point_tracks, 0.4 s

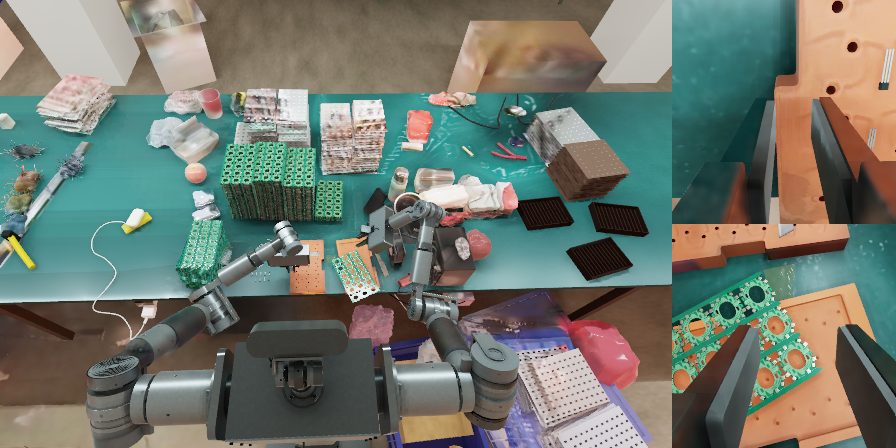R 89 64 1345, -61 38 69, 9 -84 53, 28. L -172 176 1378, -1 54 84, 100 -3 3, 13. Camera 1309, 2 -54 -84
0: (381.8, 229.2, 1.262)
1: (359.1, 246.4, 1.332)
2: (359.8, 235.4, 1.358)
10: (288.4, 255.1, 1.277)
11: (295.8, 269.4, 1.379)
12: (287.2, 269.7, 1.378)

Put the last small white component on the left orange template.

10: (260.1, 263.7, 1.270)
11: (269.4, 277.3, 1.372)
12: (260.7, 277.6, 1.371)
